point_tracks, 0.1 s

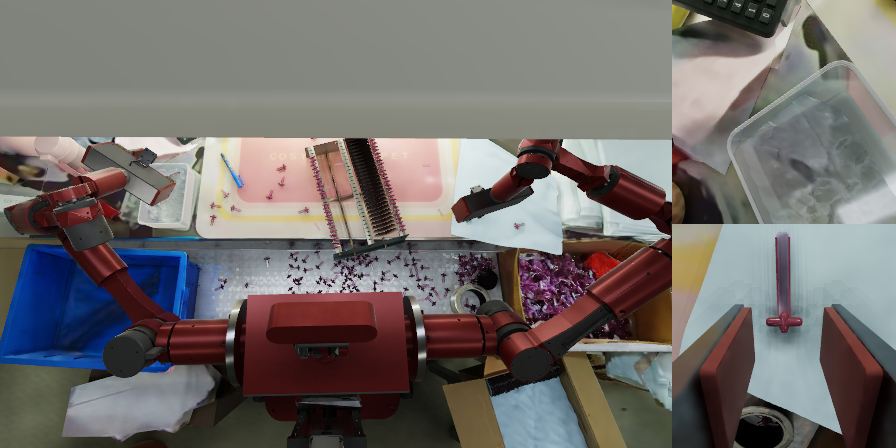R 363 -24 893, 1 28 96, 95 -30 8, 27. L -441 -145 832, 1 -33 94, 81 56 19, 92. Base. Camera 1036, 0 -28 -96
0: (493.0, 199.0, 0.777)
1: (465.0, 217.6, 0.891)
2: (481.2, 212.3, 0.895)
10: (128.3, 174.5, 0.718)
11: (177.4, 178.5, 0.842)
12: (136.2, 151.6, 0.821)
base: (0.000, 0.000, 0.000)

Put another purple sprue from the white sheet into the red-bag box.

0: (491.8, 200.9, 0.785)
1: (464.3, 219.1, 0.899)
2: (480.1, 213.9, 0.902)
10: (128.3, 174.6, 0.718)
11: (177.3, 178.5, 0.842)
12: (136.2, 151.6, 0.821)
